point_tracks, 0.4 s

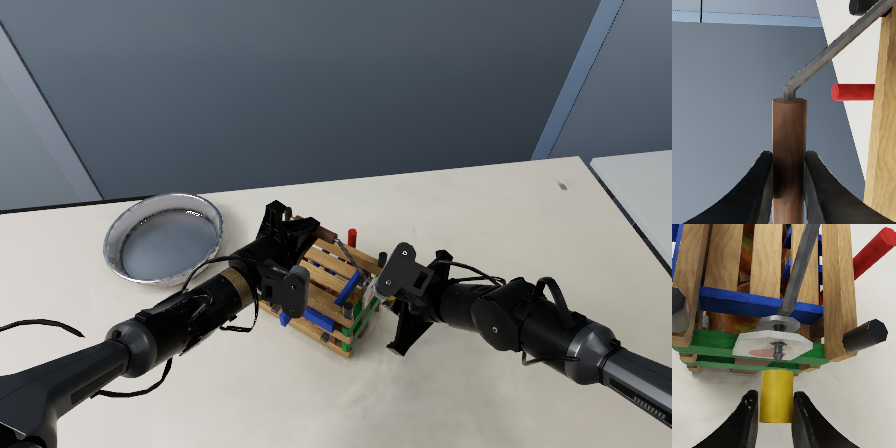R 89 117 681, -44 13 89, 51 -78 37, 16. L -40 10 666, 66 -42 62, -10 77 63, 18. Camera 746, 0 -65 -76
0: (444.2, 300.8, 0.575)
1: (387.7, 309.1, 0.675)
2: (398.5, 289.3, 0.688)
10: (248.1, 269.5, 0.591)
11: (309.1, 240.1, 0.677)
12: (310.7, 221.3, 0.654)

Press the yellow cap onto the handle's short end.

0: (440.3, 298.6, 0.573)
1: (386.1, 302.0, 0.675)
2: (392.2, 290.5, 0.683)
10: (246.6, 268.6, 0.591)
11: (307.9, 235.9, 0.674)
12: (308.9, 224.1, 0.659)
